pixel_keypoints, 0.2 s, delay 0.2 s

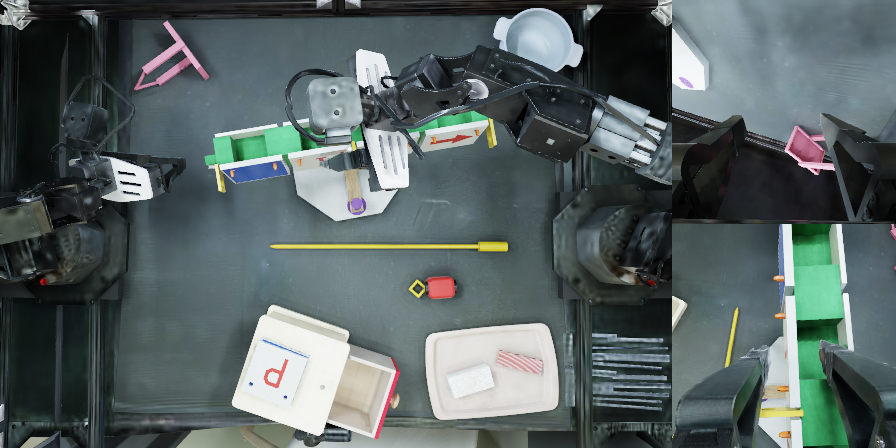R -14 -95 593, -68 17 72, -17 -98 7, 32. L -278 -101 768, 42 -43 80, -90 -14 40, 62. Camera 862, -1 -4 -100

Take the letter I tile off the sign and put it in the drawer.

R555345524486418521480363520 L268448500309403500348410500
